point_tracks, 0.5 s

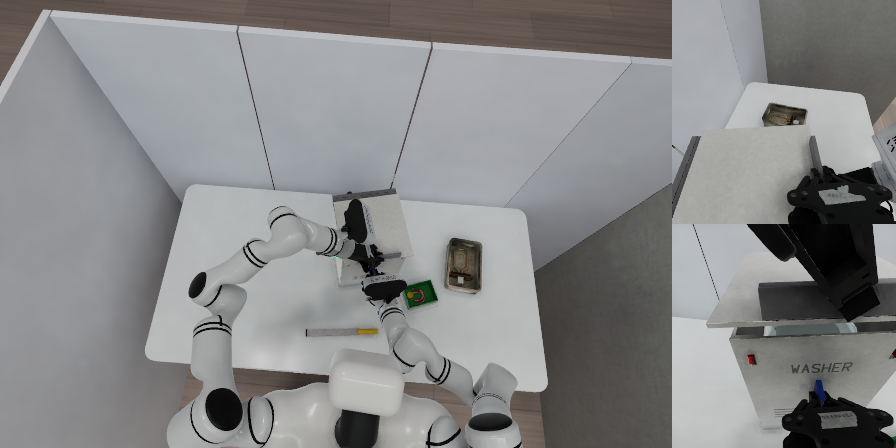R 107 141 1150, -13 -39 91, 99 -14 8, 7. L 107 84 1021, 61 23 75, 15 90 -40, 7. Camera 1269, 2 -41 -91
0: (383.8, 297.4, 1.041)
1: (369.2, 274.5, 1.149)
2: (378.5, 273.0, 1.151)
10: (350.5, 248.6, 0.931)
11: (379.6, 262.4, 1.016)
12: (377.5, 252.4, 1.027)

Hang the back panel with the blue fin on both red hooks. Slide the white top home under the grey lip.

0: (383.5, 298.1, 1.042)
1: (366.0, 275.5, 1.150)
2: (381.3, 273.3, 1.153)
10: (350.5, 248.5, 0.931)
11: (379.3, 261.1, 1.018)
12: (377.7, 253.6, 1.026)
